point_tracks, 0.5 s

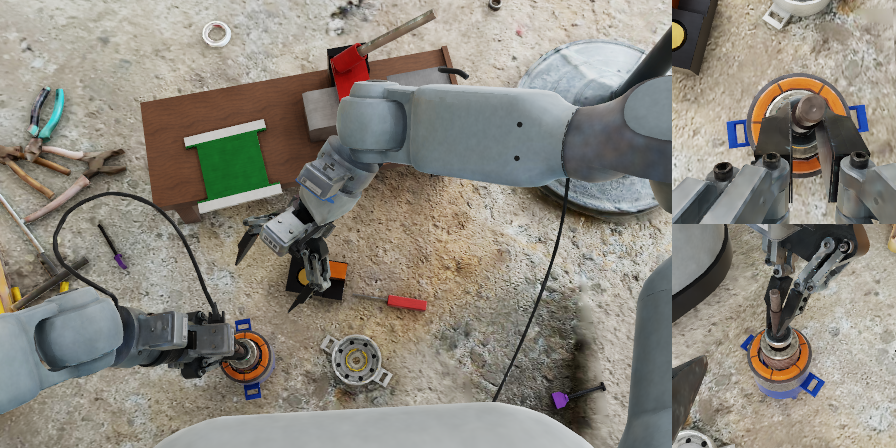R -104 91 940, -52 73 45, -75 -64 18, 100. L -147 192 1015, 51 23 83, 6 95 -30, 12. Camera 1197, 0 -29 -96
0: (304.7, 226.3, 0.887)
1: (293.8, 316.6, 0.929)
2: (231.9, 260.5, 0.951)
10: (184.6, 344.1, 0.915)
11: (239.8, 360.8, 1.010)
12: (239.3, 339.3, 1.020)

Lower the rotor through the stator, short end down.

0: (304.6, 226.2, 0.887)
1: (294.1, 316.7, 0.929)
2: (231.6, 260.2, 0.951)
10: (186.2, 345.4, 0.926)
11: (240.6, 357.9, 1.022)
12: (240.4, 344.7, 1.028)
